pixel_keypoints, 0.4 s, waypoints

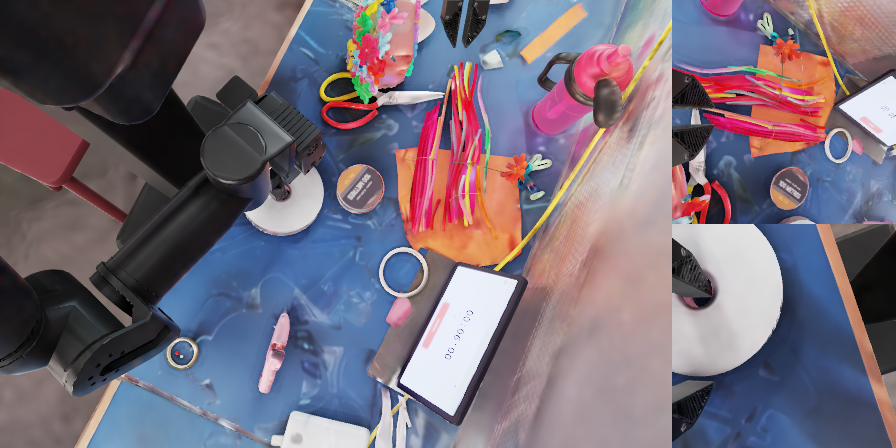R -70 -88 882, 0 17 99, 67 -73 12, 76. L 195 -295 756, 1 71 71, -100 1 0, 14. Camera 875, 0 -18 -98

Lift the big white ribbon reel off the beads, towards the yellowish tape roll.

R456398499447452500476407498 L638116500611221500636220500
